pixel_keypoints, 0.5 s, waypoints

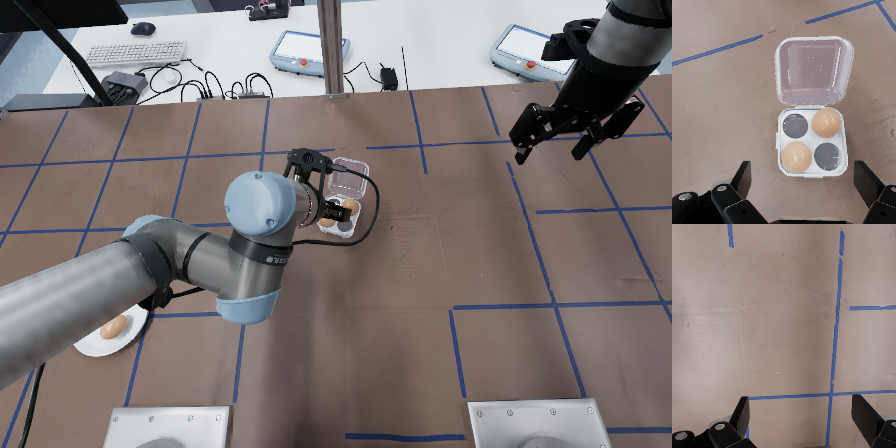R 353 -109 474, 11 54 84, 99 -5 -9, 87. L -32 -40 629, 20 -5 98, 95 27 -18, 87. Camera 694, -5 -41 -91

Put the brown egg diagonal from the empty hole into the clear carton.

R755305500673407500744400499 L466468449508486458458466461
